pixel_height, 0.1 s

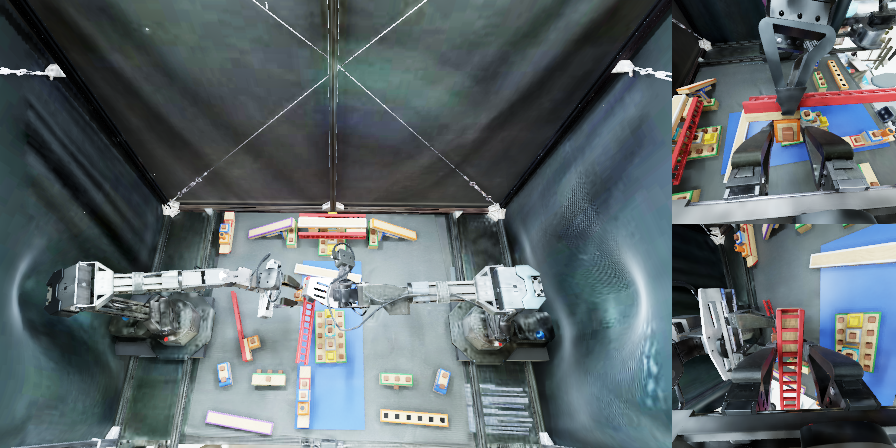R -63 997 291, -59 77 25, 78 62 -7, 31. L -86 1023 293, 88 47 -9, -10 0 -100, 31. Camera 1233, 1 89 45, 100 -1 0

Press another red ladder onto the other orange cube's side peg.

R310295240500500501469 L302297207501501501469
